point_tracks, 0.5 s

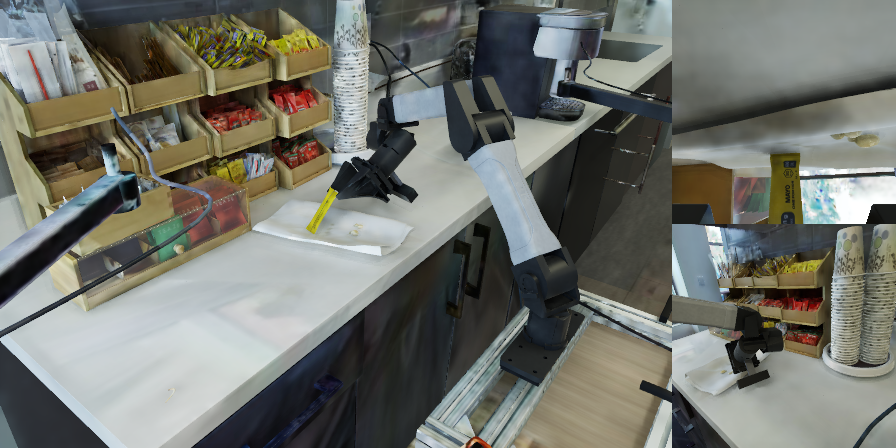R 2 -67 1090, -65 75 -11, 54 36 -76, 29. Camera 533, 0 -88 -47
0: (374.5, 148.1, 1.104)
1: (330.3, 187.6, 1.109)
2: (343.4, 195.1, 1.072)

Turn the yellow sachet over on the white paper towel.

0: (373.7, 147.2, 1.102)
1: (330.5, 187.8, 1.110)
2: (343.5, 195.6, 1.075)
